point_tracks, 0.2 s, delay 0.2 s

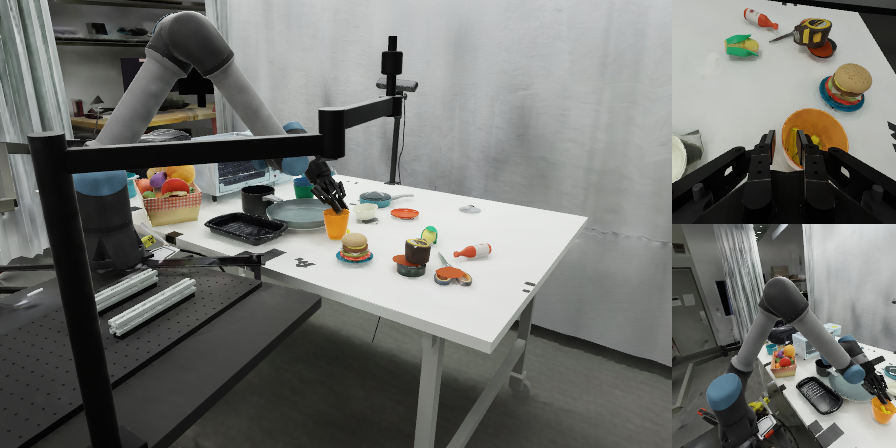R 12 -50 1464, 52 82 -23, -60 16 -78, 25. Camera 524, 0 -94 -33
0: (319.2, 174.6, 1.491)
1: (344.5, 206.1, 1.481)
2: (335.5, 208.2, 1.446)

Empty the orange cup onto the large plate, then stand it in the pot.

0: (322.3, 177.5, 1.488)
1: (345.1, 209.7, 1.468)
2: (341.1, 210.6, 1.453)
